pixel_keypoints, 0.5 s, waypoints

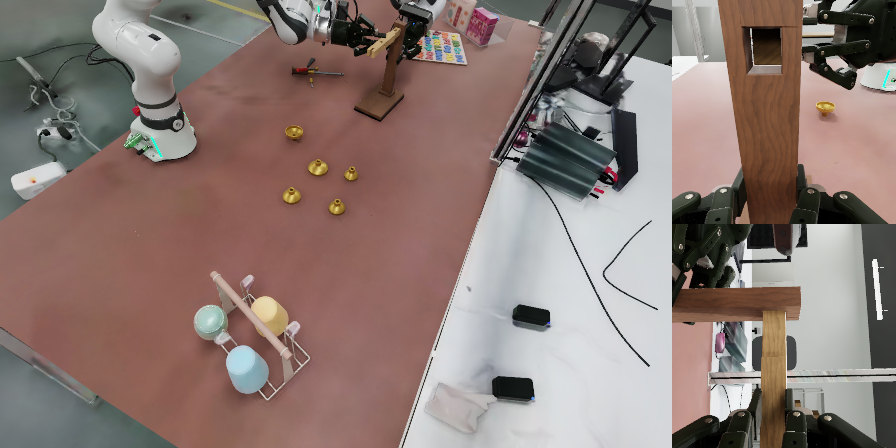R 152 -613 1203, 98 19 -6, 7 -59 -81, 22. L 212 -610 1333, -55 80 -25, -83 -48 28, 42. Camera 859, 7 -59 -80

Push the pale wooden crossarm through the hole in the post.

R511217503545230496546221511 L572223500554253496558256504
